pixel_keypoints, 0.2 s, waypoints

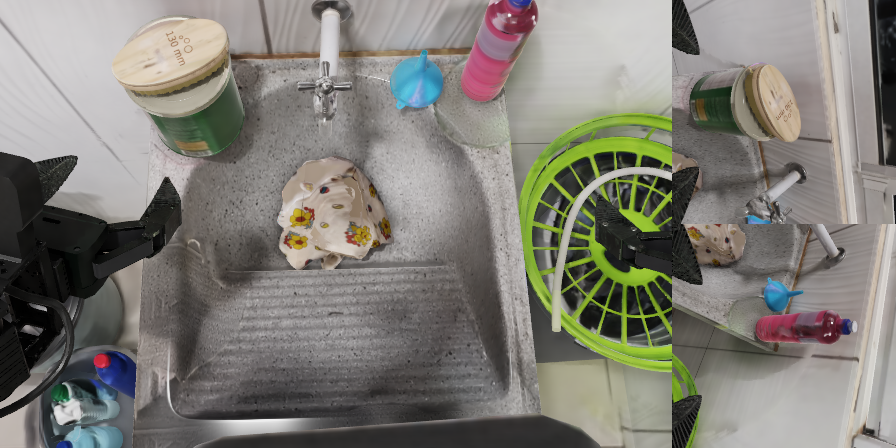R 317 -54 685, -30 -54 78, 92 -38 9, 95. L -214 -65 651, 19 -62 76, 97 22 -6, 95. Camera 822, 0 -27 -96

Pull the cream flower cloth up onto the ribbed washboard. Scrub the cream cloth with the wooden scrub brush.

R841512532715468531800398531 L219481498339408500238355500
